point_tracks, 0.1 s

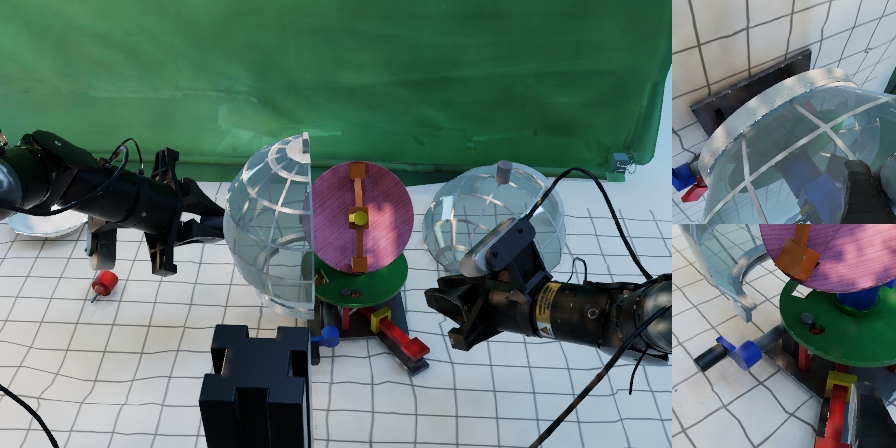R 119 76 824, -68 -6 73, 66 -49 57, 17. L -147 1 879, 62 24 75, -6 -94 34, 20. Camera 718, 0 -77 -64
0: (539.3, 308.2, 0.736)
1: (434.2, 301.5, 0.813)
2: (453.3, 283.6, 0.834)
10: (127.5, 198.0, 0.789)
11: (211.5, 209.0, 0.886)
12: (211.5, 240.7, 0.872)

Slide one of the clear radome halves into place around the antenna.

0: (539.3, 308.2, 0.737)
1: (434.1, 301.4, 0.814)
2: (453.4, 283.5, 0.835)
10: (140.8, 196.2, 0.789)
11: (223.9, 213.1, 0.883)
12: (224.3, 229.1, 0.876)
